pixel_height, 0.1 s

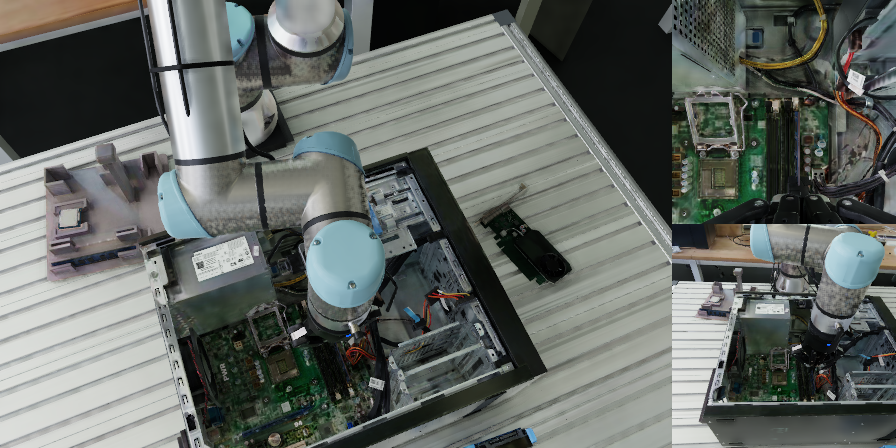R -5 818 238, -5 100 4, 93 3 36, 2. Camera 887, 0 89 46, 100 0 0

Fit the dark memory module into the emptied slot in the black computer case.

R333336067500500500498
